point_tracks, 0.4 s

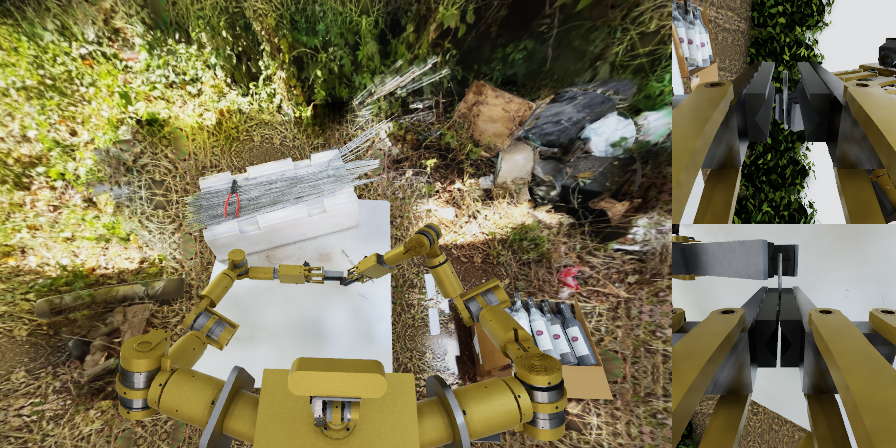R 33 211 1370, -56 40 72, 83 33 46, 2. L 14 194 1395, 100 3 -3, -1 -54 -84, 15. Camera 1462, -1 -54 -84
0: (365.4, 271.7, 1.283)
1: (342.7, 281.1, 1.365)
2: (347.5, 282.7, 1.375)
10: (307.5, 275.0, 1.399)
11: (339.7, 274.1, 1.380)
12: (339.7, 278.2, 1.410)

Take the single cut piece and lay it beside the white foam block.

0: (365.4, 271.7, 1.283)
1: (342.9, 281.2, 1.365)
2: (347.4, 282.6, 1.374)
10: (308.4, 274.7, 1.399)
11: (340.6, 273.9, 1.380)
12: (340.6, 278.0, 1.410)
